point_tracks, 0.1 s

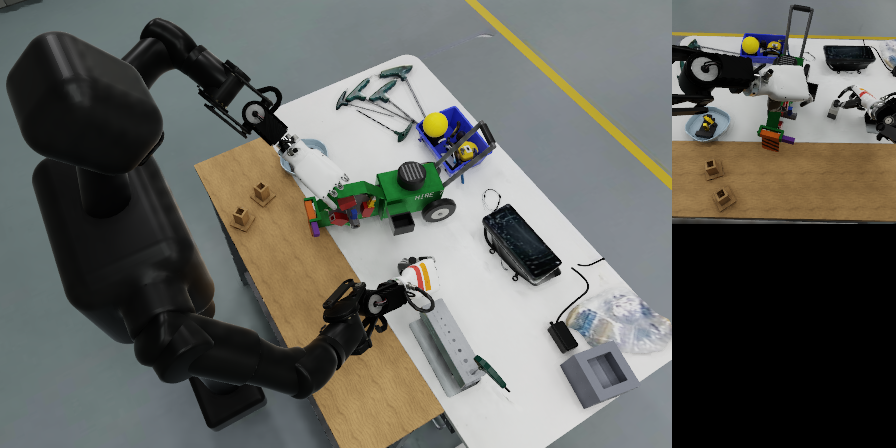R 192 88 1319, -9 -50 86, 99 -9 5, 29, tips -40 127 185, -43 177 203, -47 126 145, -65 132 133, -87 137 128. L -22 -52 1227, 13 61 78, 66 53 -53, 37, tips 36 103 196, 38 174 208, 41 119 149, 61 124 139, 84 127 136. Camera 1270, 0 -50 -86
0: (424.1, 288.4, 1.216)
1: (403.2, 260.1, 1.317)
2: (422.4, 258.2, 1.320)
3: (-0.040, 0.127, 0.185)
4: (-0.043, 0.177, 0.203)
5: (-0.047, 0.126, 0.145)
6: (-0.065, 0.132, 0.133)
7: (-0.087, 0.137, 0.128)
10: (318.6, 165.6, 1.134)
11: (334.7, 208.0, 1.212)
12: (319.0, 195.6, 1.242)
13: (0.036, 0.103, 0.196)
14: (0.038, 0.174, 0.208)
15: (0.041, 0.119, 0.149)
16: (0.061, 0.124, 0.139)
17: (0.084, 0.127, 0.136)

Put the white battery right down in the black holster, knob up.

0: (423.1, 289.3, 1.223)
1: (401.1, 261.3, 1.325)
2: (422.8, 259.2, 1.328)
4: (-0.044, 0.176, 0.203)
10: (318.6, 165.6, 1.134)
11: (335.3, 208.5, 1.211)
12: (318.4, 195.1, 1.243)
14: (0.038, 0.173, 0.208)
